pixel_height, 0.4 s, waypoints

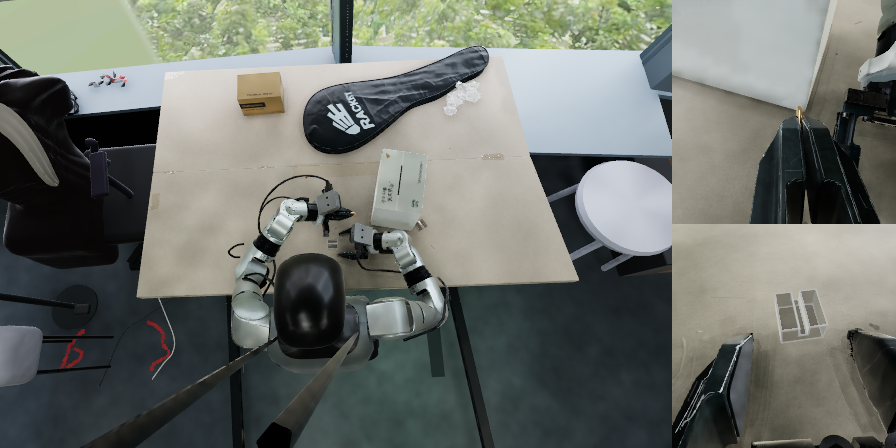R 3 977 266, -88 46 6, 7 1 100, 55. L 23 916 336, 89 44 12, 14 -3 -99, 2. Camera 994, -1 95 32, 100 1 0

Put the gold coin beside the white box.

R350246034499514501501 L360209042501499501498
